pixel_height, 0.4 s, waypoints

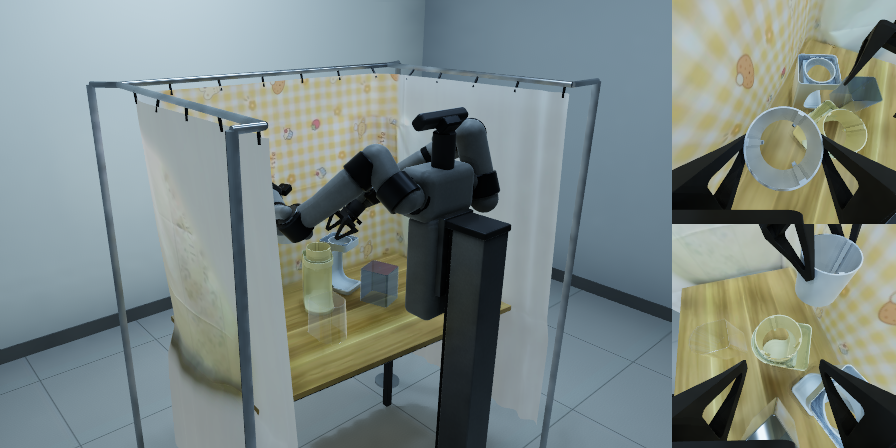R -9 714 1879, -67 70 -23, -34 -1 94, 89. L -172 692 1889, 36 71 61, 86 -1 -51, 82. Camera 981, 0 34 94, 100 0 0

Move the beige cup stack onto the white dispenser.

R331237253499501499501 L280227287500499500493
